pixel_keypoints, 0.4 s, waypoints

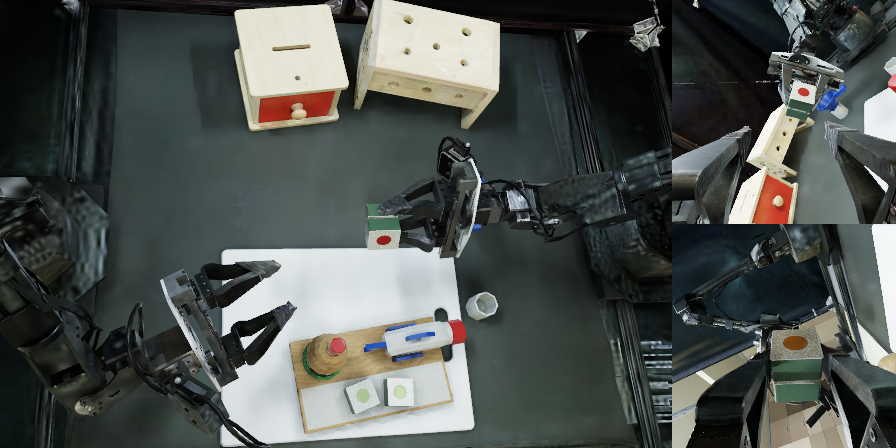R 63 -6 749, -99 6 -9, -3 66 75, 36. L -63 72 655, 90 -40 20, 20 76 62, 56. Camera 863, 17 -32 -93

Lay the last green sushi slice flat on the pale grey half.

R640485500551475505547511495 L417587581508564601509501589
